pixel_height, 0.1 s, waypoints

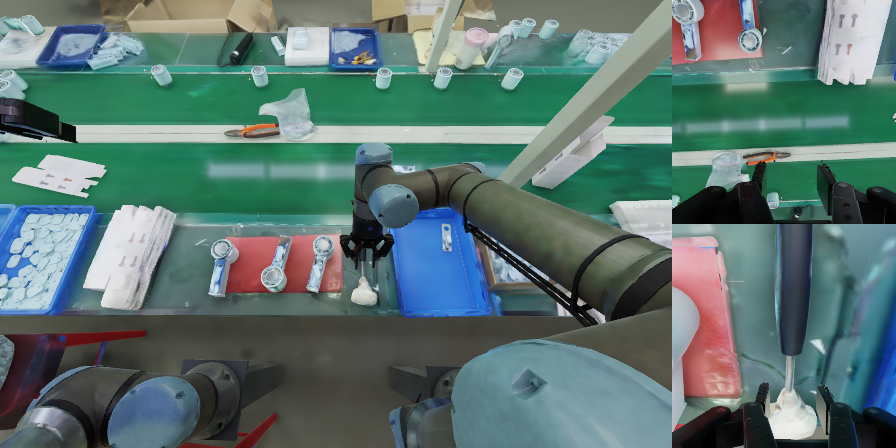R 80 702 216, 1 88 -47, 100 0 2, 42. L -406 286 281, 3 87 49, -100 -1 6, 45. Camera 760, 0 90 43, 100 0 0

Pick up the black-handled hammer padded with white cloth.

R364265047499500500501 L049132475500500500456
